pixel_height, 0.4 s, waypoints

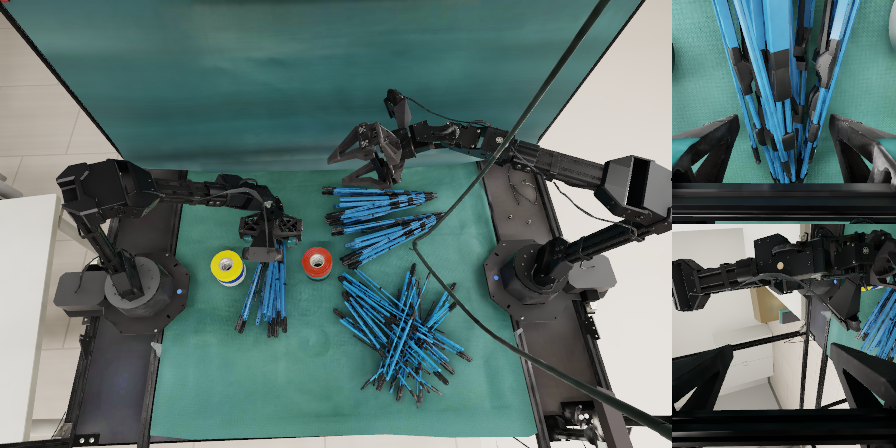R 10 624 414, -93 35 -11, 35 94 2, 70. L -157 958 401, -1 99 -11, -100 -1 4, 70. Camera 980, 0 90 43, 100 0 0

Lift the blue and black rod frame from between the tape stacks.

R341170355500500500500 L275245021500500501460
